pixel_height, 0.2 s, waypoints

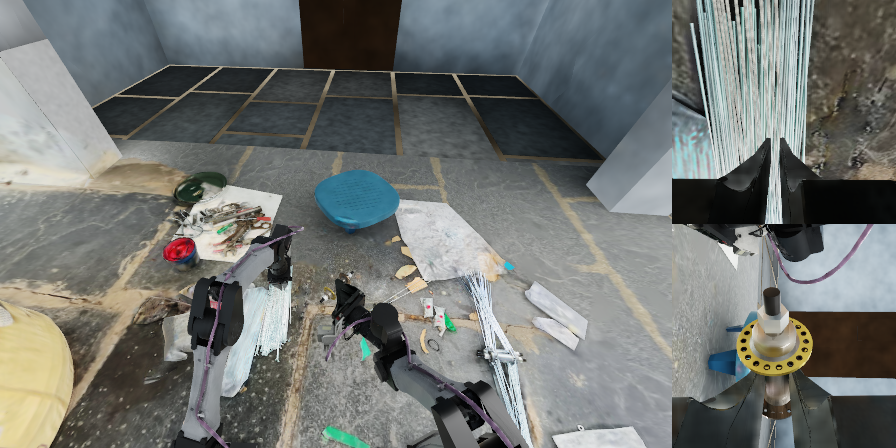R 1 656 406, -74 4 67, -2 -100 5, 17. L -192 836 519, -2 97 25, 100 0 5, 6. Camera 876, 0 71 70, 100 0 0

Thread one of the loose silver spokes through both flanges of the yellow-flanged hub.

R338286220500500500483 L282278067508500501499
